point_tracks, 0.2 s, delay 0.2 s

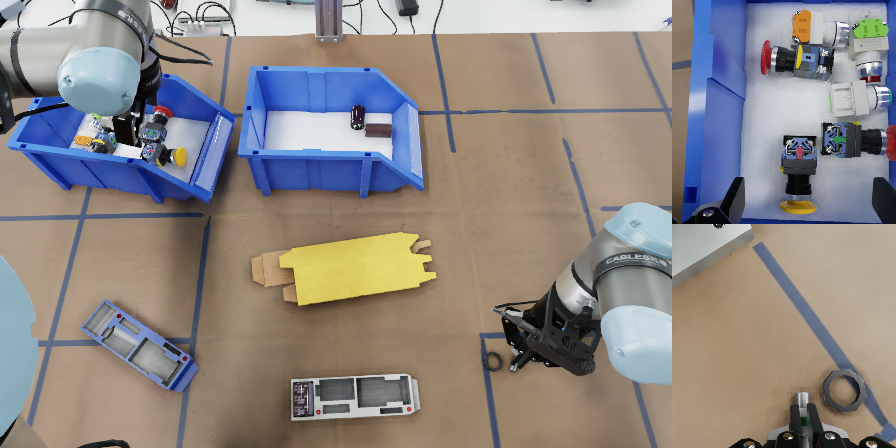R 297 218 729, -18 68 71, -84 -49 25, 8. L -336 -174 789, -26 39 88, 14 -89 43, 87. Camera 771, 0 -44 -90
0: (559.8, 320.0, 0.643)
1: (528.1, 364.0, 0.725)
2: (511.8, 354.2, 0.732)
10: (134.7, 78.5, 0.683)
11: (153.4, 100.8, 0.812)
12: (133.5, 149.9, 0.765)

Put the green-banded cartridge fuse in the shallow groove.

0: (569.8, 314.7, 0.616)
1: (533.2, 359.4, 0.699)
2: (521.0, 352.2, 0.704)
10: (134.8, 78.5, 0.683)
11: (153.4, 100.7, 0.812)
12: (133.6, 149.8, 0.766)
